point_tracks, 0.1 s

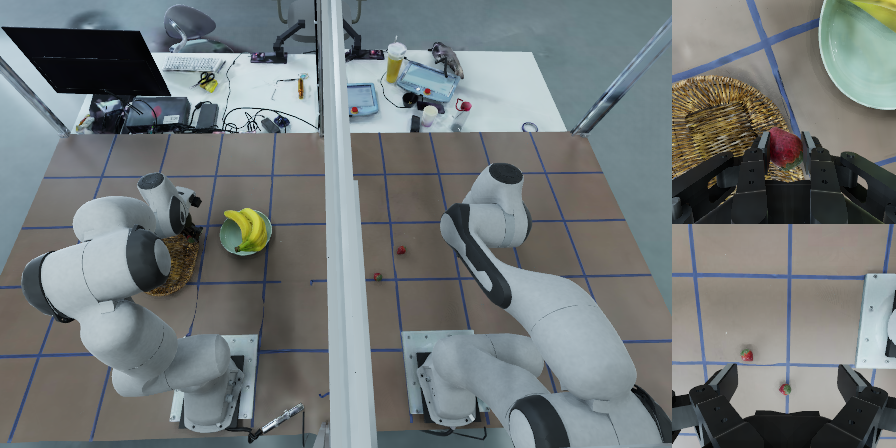R 355 49 1028, -1 48 88, 4 88 -48, 85. L -512 42 1240, -2 49 87, 95 27 -13, 27. Camera 1244, 2 -47 -88
0: (471.3, 220.6, 0.923)
1: (453.3, 225.0, 1.054)
2: (460.6, 257.1, 1.003)
10: (178.9, 218.9, 1.135)
11: (197.4, 237.8, 1.237)
12: (185.5, 234.1, 1.243)

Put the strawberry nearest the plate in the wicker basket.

10: (164.7, 223.9, 1.177)
11: (180.7, 240.2, 1.282)
12: (175.8, 238.7, 1.285)
